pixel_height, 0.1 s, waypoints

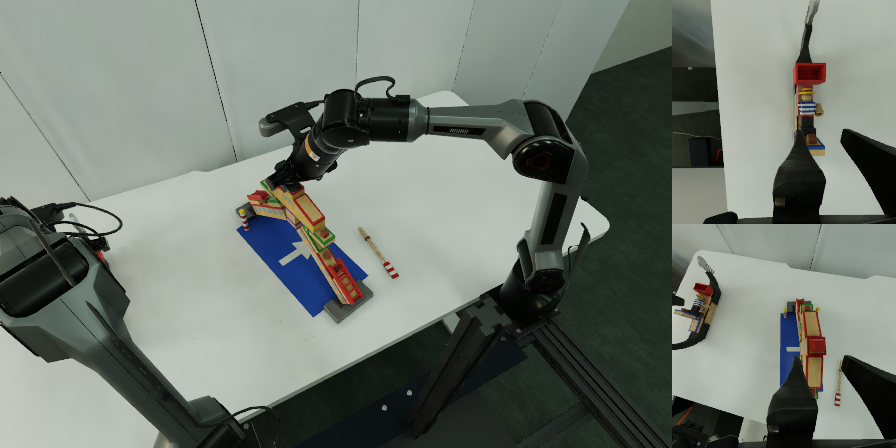R -71 526 539, -36 86 37, 75 4 65, 54. L -495 659 416, -12 97 23, 88 0 47, 49. Camera 804, 0 78 63, 100 0 0

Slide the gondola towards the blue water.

R298177278500500500501 L076289142509500505508
